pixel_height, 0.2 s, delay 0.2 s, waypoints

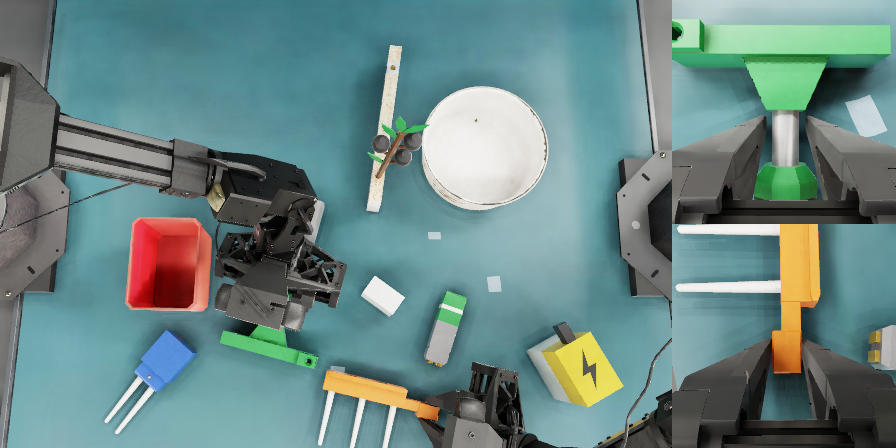R 115 766 -81, -64 74 21, 24 -6 97, 18. L -77 770 49, -15 84 -52, -96 -1 26, 24. Camera 791, 0 98 20, 100 0 0

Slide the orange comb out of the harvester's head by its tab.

R432411030500502501487 L278307022500501500522
